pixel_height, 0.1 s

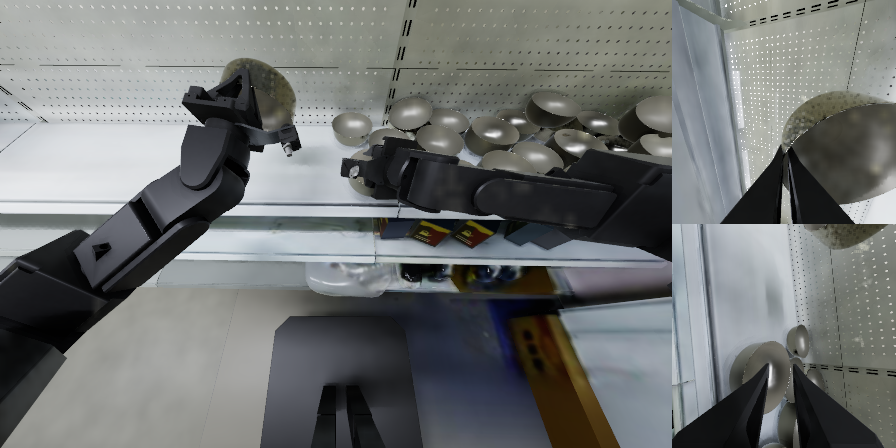R 65 295 314, -42 49 76, 13 -80 59, 27. L -139 154 339, 16 -34 93, 3 94 34, 4. Base. Camera 428, 0 87 49, 100 0 0

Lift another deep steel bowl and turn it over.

R368162135493499503501 L239097250506496500496
